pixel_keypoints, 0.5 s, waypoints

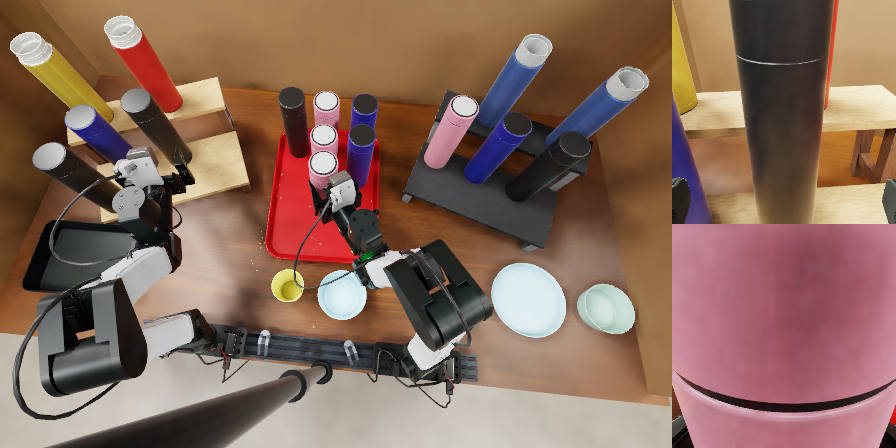R -29 -104 775, -47 -81 35, 88 -44 18, 63. L -400 -151 739, -23 -89 40, 97 -20 9, 93. Camera 866, 2 -34 -94

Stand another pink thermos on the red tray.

R512501530480447537496436527 L322427543348357541295370541
